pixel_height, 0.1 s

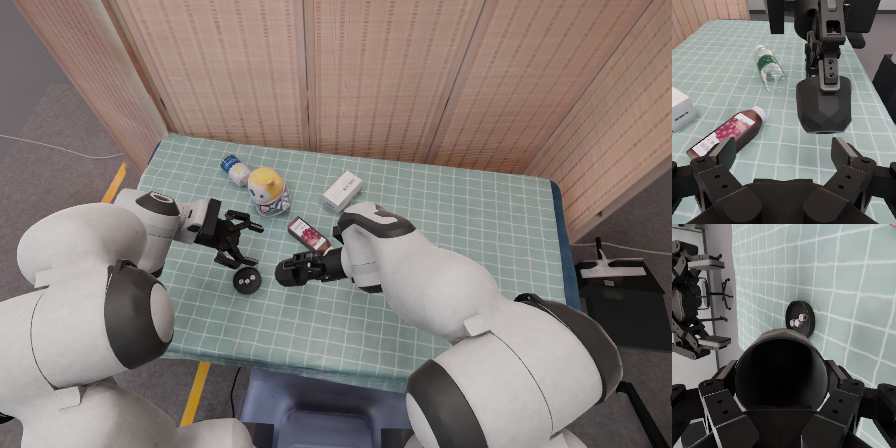R -79 894 354, -84 53 5, 53 85 -4, 72. L -180 870 414, 85 52 -5, -6 0 -100, 85. Camera 1041, 2 88 48, 100 -2 0

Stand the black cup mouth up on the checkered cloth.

R292277140499500481460 L251248166501500517500
